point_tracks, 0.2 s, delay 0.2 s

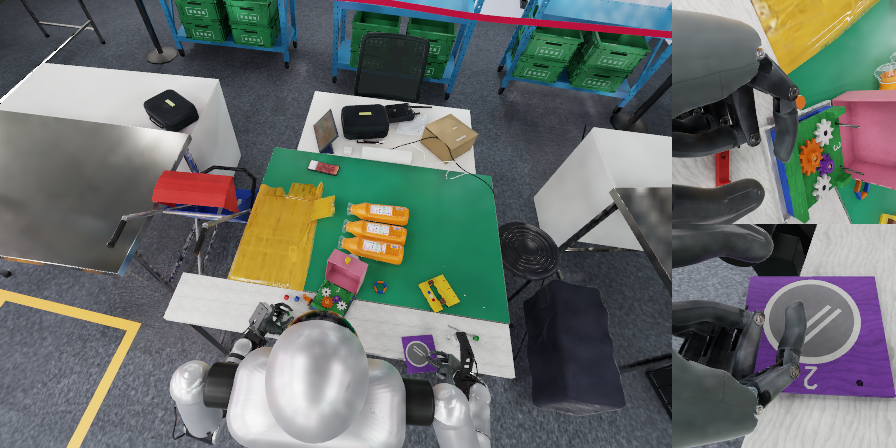R 341 475 1210, -85 -19 49, 52 -8 85, 30, tips 18 103 119, 8 132 139, -4 97 79, -24 102 82, -45 98 76. L -164 331 1236, 98 -9 20, 16 92 -36, 18, tips 4 -108 113, -3 -125 139, -11 -95 78, -31 -98 78, -52 -94 71. Camera 1341, 3 -54 -84
0: (464.8, 368.9, 1.150)
1: (428.4, 358.3, 1.188)
2: (432.2, 352.5, 1.231)
3: (0.018, 0.103, 0.119)
4: (0.008, 0.132, 0.139)
5: (-0.004, 0.097, 0.079)
6: (-0.024, 0.102, 0.082)
7: (-0.045, 0.098, 0.076)
10: (258.5, 318.5, 1.212)
11: (292.3, 318.9, 1.230)
12: (291.1, 308.5, 1.243)
13: (0.004, -0.108, 0.113)
14: (-0.003, -0.125, 0.139)
15: (-0.011, -0.095, 0.078)
16: (-0.031, -0.098, 0.078)
17: (-0.052, -0.094, 0.071)

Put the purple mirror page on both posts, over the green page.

0: (459.8, 393.2, 1.142)
1: (431.2, 365.9, 1.180)
2: (433.2, 364.7, 1.222)
4: (0.008, 0.133, 0.140)
10: (258.5, 318.6, 1.212)
11: (292.3, 319.3, 1.229)
12: (291.0, 308.1, 1.244)
13: (0.005, -0.108, 0.112)
